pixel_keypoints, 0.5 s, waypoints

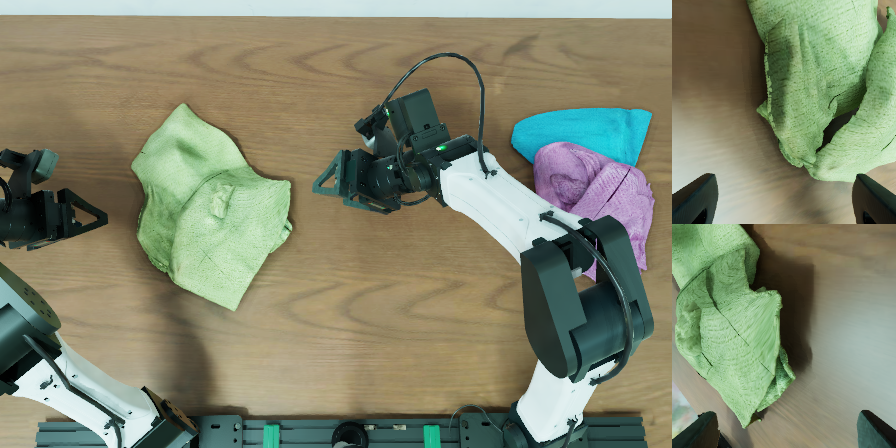R -2 -49 880, -74 16 65, 67 25 70, 65. L -370 -2 848, 57 3 82, 81 -19 -56, 65. Camera 908, 2 -33 -94

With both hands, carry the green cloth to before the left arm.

R562429501479442500518467503 L167494501269489500236508502
